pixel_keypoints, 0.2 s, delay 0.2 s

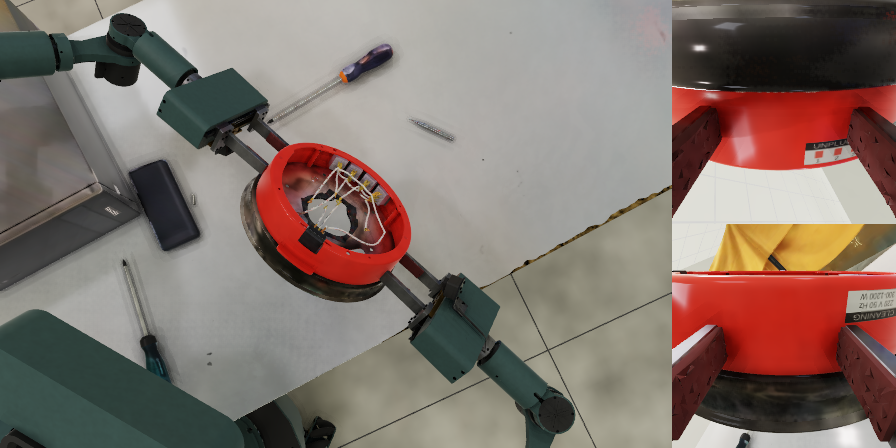R 86 64 789, -73 -68 8, 45 -40 80, 50. L -91 -97 811, 75 66 -6, 44 -42 79, 57. Camera 986, 0 -15 -99

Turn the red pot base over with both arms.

R628657507549592520572550501 L376321505452386498421423518
